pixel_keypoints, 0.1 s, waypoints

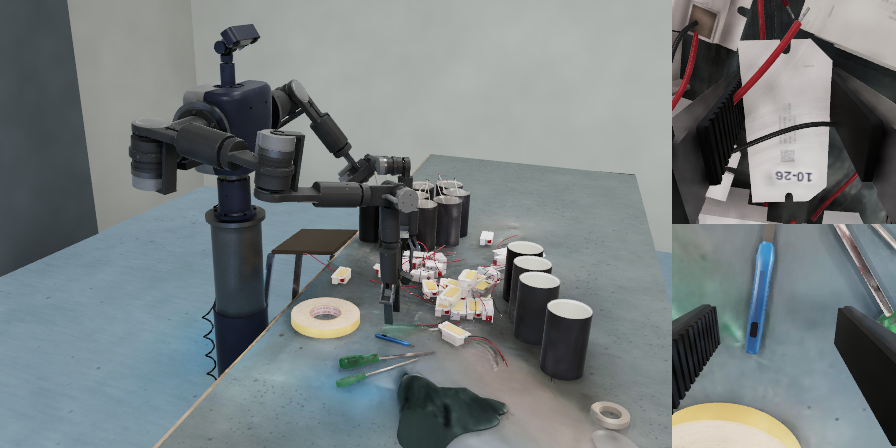R 146 237 1678, 5 94 33, -33 33 -89, 60. L 221 138 2138, 0 97 25, -100 -2 5, 42. Camera 885, 0 -94 -34

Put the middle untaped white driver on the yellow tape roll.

R555573500560625502552647498 L567509499558561499575561499
